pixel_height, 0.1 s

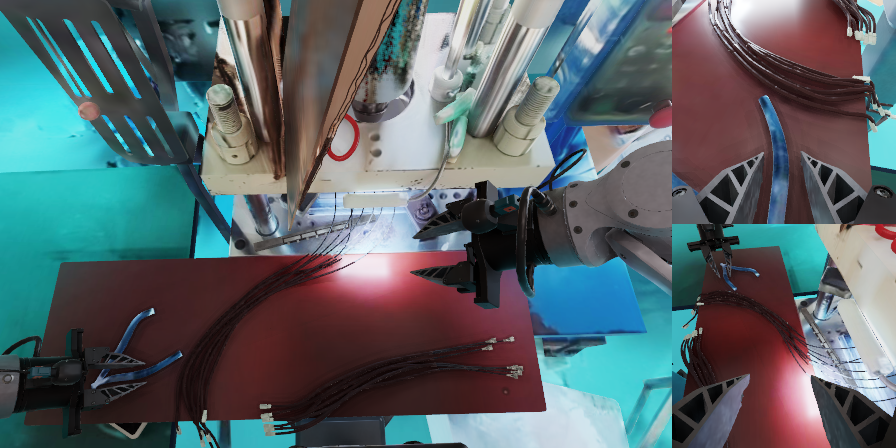R 103 473 187, -71 70 13, 15 -2 99, 44. L -308 679 67, 69 70 18, 25 -1 -97, 27. Camera 692, 0 90 43, 100 0 0

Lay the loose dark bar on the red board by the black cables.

R421251226499503499501 L137375013500500500501
